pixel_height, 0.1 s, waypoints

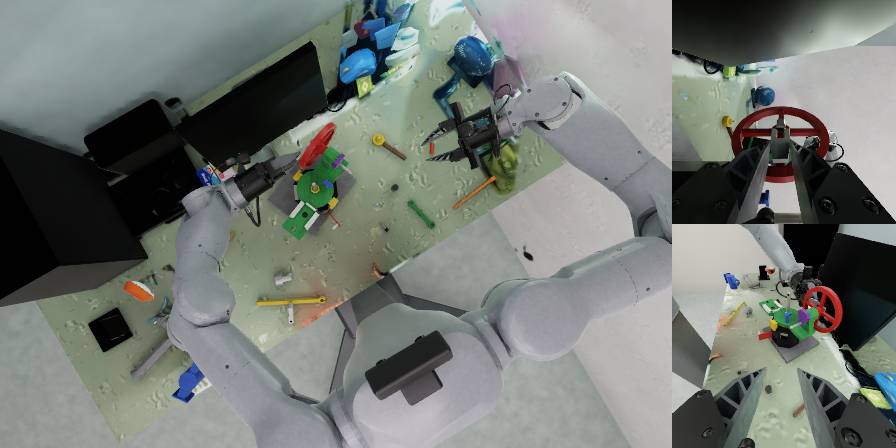R 203 905 199, -78 57 -24, -30 -1 95, 31. L -85 984 201, 86 1 52, 0 -100 1, 20. Camera 1154, 0 100 4, 100 0 0

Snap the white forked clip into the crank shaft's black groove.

R428151249501500499501 L301157170500500501480
